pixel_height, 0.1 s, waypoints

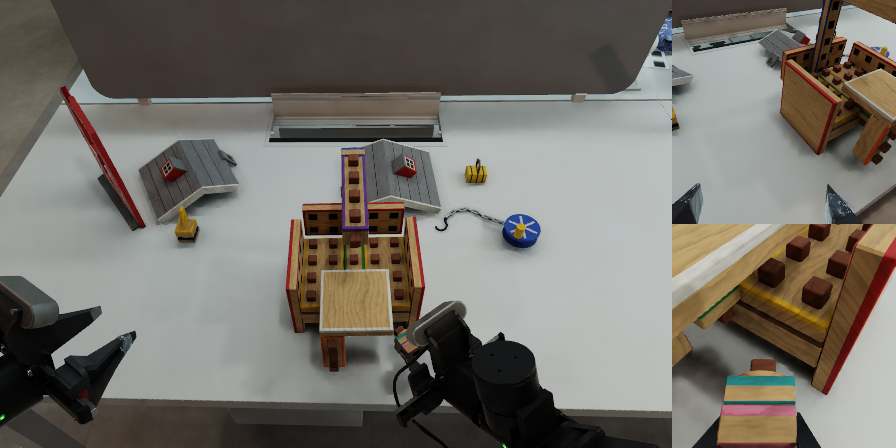R 88 633 302, -50 48 72, 82 0 57, 31. L -269 480 259, 55 32 77, 82 -9 -56, 60. Camera 701, -3 77 64, 100 3 0

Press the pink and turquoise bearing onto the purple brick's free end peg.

R428359089498499498469 L117323226495504496499
